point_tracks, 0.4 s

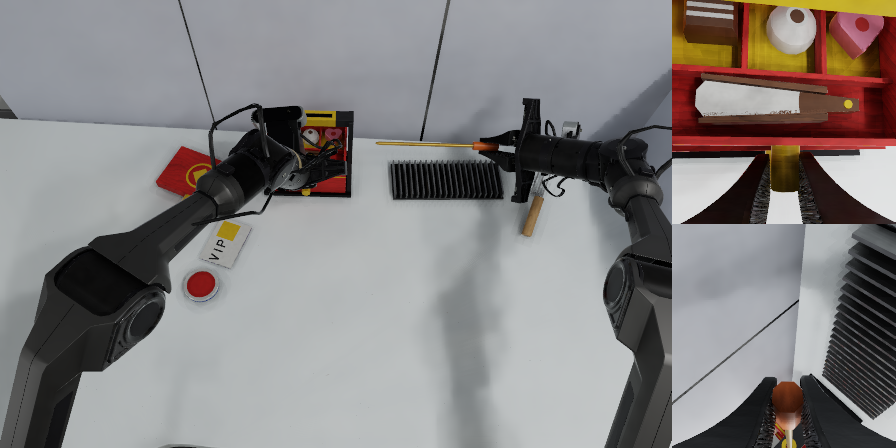R 256 -131 920, -62 -22 75, -3 96 26, 14. L -54 -83 905, 17 -1 99, 98 -4 -17, 15. Camera 827, 0 -50 -87
0: (553.9, 155.5, 0.830)
1: (489.3, 136.1, 0.915)
2: (487.2, 156.1, 0.924)
10: (284.7, 167.4, 0.787)
11: (313.9, 173.2, 0.902)
12: (293.5, 174.5, 0.908)

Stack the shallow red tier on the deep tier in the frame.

0: (553.9, 155.5, 0.830)
1: (488.8, 140.1, 0.917)
2: (487.6, 152.0, 0.922)
10: (283.9, 170.7, 0.795)
11: (308.6, 175.0, 0.911)
12: (297.0, 175.7, 0.914)
